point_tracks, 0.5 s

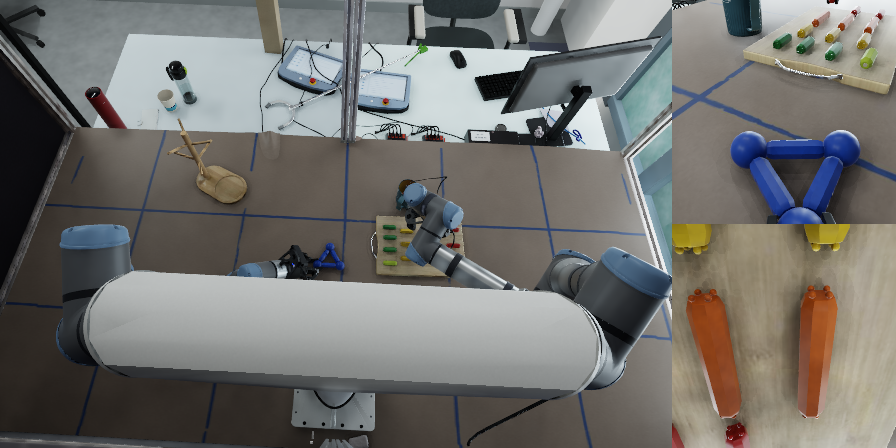R 425 19 1586, 56 38 74, 3 -90 43, 16. L -70 151 1560, 68 -5 73, 46 80 -38, 34. Camera 1489, 1 -44 -90
0: (436.6, 216.8, 1.497)
1: (449.2, 233.6, 1.578)
2: (448.4, 224.8, 1.594)
10: (292.7, 268.7, 1.473)
11: (320.5, 270.9, 1.550)
12: (313.9, 258.7, 1.571)

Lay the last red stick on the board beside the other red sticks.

0: (436.0, 219.0, 1.514)
1: (448.7, 233.4, 1.598)
2: (448.3, 228.5, 1.606)
10: (292.3, 269.3, 1.475)
11: (317.9, 267.8, 1.559)
12: (315.4, 263.2, 1.567)
